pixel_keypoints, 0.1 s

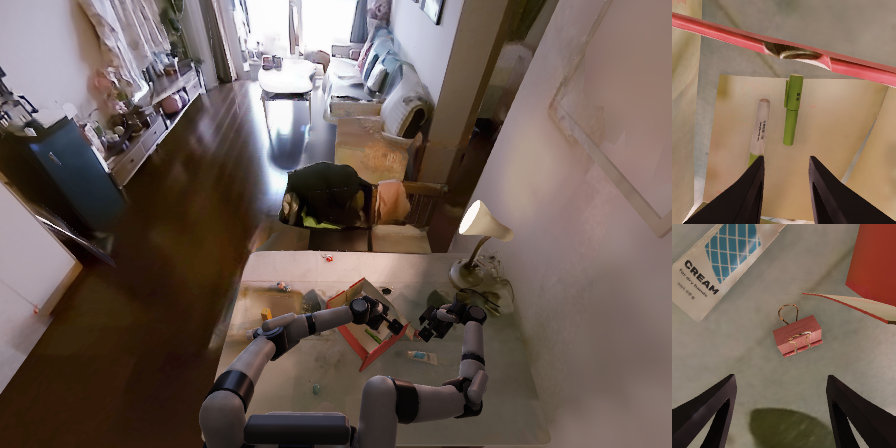R 364 413 1191, -16 67 72, -70 -60 40, 59. L 151 385 1160, 13 69 71, -63 61 -48, 28. Camera 1207, 2 -71 -71

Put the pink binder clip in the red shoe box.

R600639524597672521578647523 L524624477522657476531639482
